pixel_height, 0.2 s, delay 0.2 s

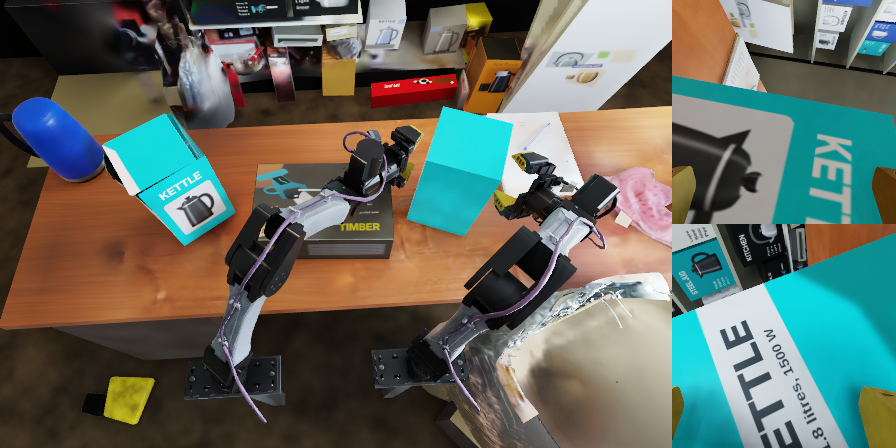R 381 767 511, -44 30 85, -17 90 -40, 89. L 172 770 588, 74 19 64, 7 -98 20, 88. Camera 966, -1 89 46, 100 1 0

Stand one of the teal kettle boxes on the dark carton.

R507177197499500500499 L414152194500500501501
